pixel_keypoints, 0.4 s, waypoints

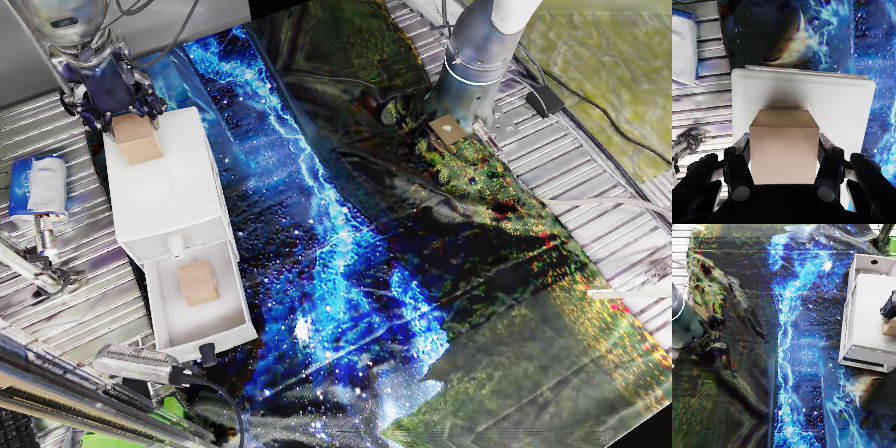R -334 -155 801, -5 41 91, 93 -32 19, 60. Camera 895, 3 -45 -89

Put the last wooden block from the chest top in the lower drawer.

R268271471285353480309343471
